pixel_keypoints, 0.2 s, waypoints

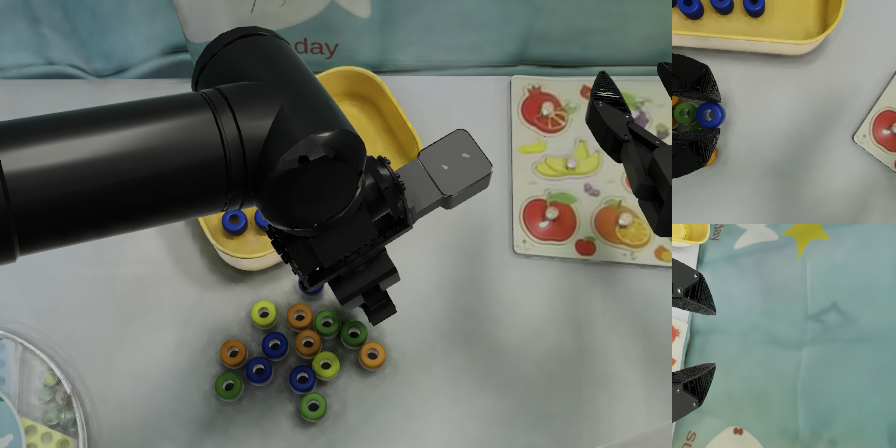R 261 -130 733, -15 -73 66, 99 -15 6, 49. L 30 66 835, 15 29 94, 50 80 -33, 25. Camera 859, 0 -37 -93

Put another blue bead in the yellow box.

R852421500755288500835271500 L495501470524578476505531473
